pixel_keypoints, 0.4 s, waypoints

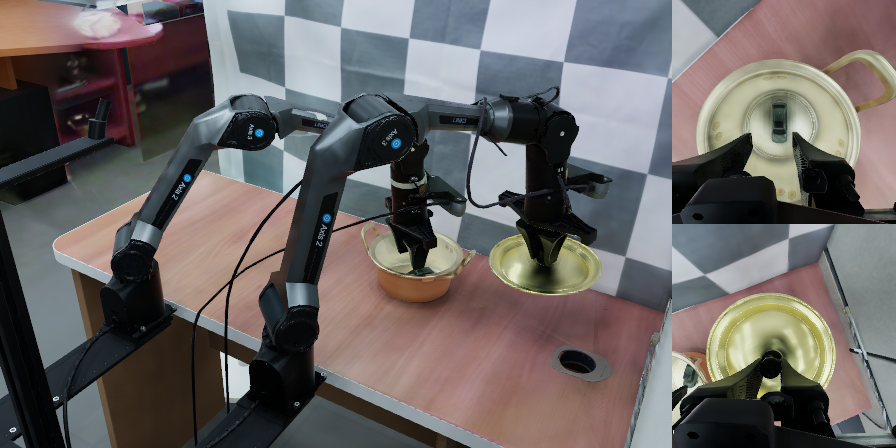R 324 45 1008, 17 81 56, 59 38 -72, 23. L 136 55 1165, 10 85 51, 35 45 -82, 52. Camera 666, 1 -88 -48

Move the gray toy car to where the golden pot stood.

R708446500700538495714548505 L575460498585560499569534496
